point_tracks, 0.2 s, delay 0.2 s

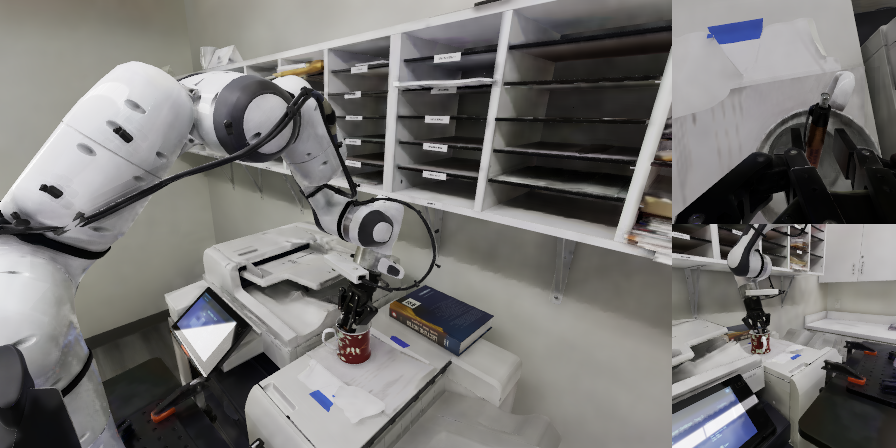R 29 268 839, -31 95 8, -56 -25 79, 30. Camera 616, -1 -94 -33
0: (362.2, 284.9, 0.829)
1: (353.2, 333.5, 0.819)
2: (341.9, 323.8, 0.858)

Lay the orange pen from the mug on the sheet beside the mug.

0: (362.1, 286.2, 0.829)
1: (353.8, 334.7, 0.822)
2: (342.2, 324.9, 0.860)
